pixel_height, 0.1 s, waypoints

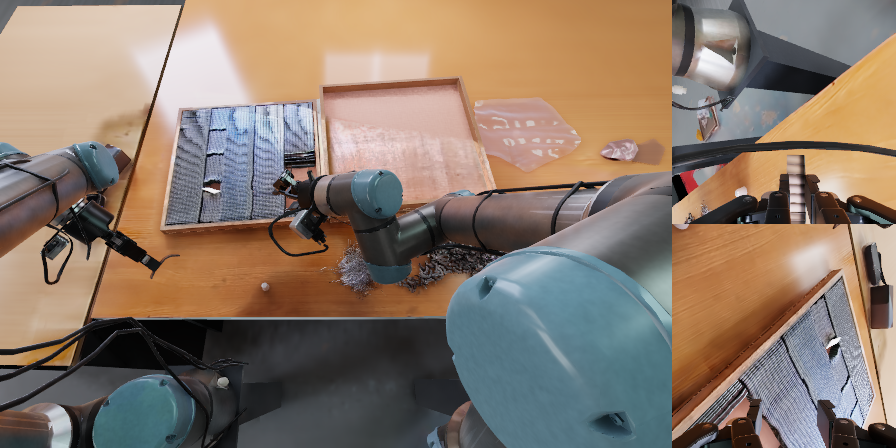R -123 674 372, -60 71 37, -61 -71 36, 48. L -404 697 227, 60 71 -37, -61 70 36, 16. Camera 787, -1 91 42, 100 2 0

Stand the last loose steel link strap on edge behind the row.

R286198114499500500499 L197231084500500499484
